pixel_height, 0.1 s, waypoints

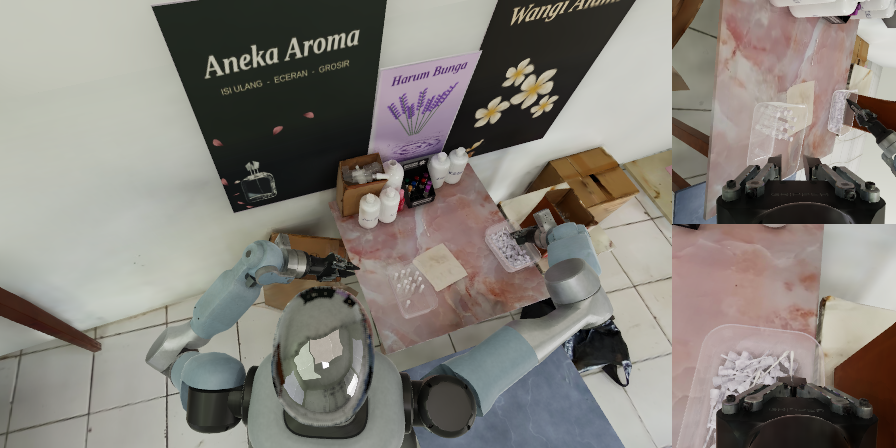R 604 1215 664, -10 85 52, 90 -14 41, 2. L 41 1052 456, 79 60 15, 53 -78 32, 24. Camera 1249, -1 86 50, 100 1 0

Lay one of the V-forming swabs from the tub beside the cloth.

R511234037512501507498 L354271197501500500501
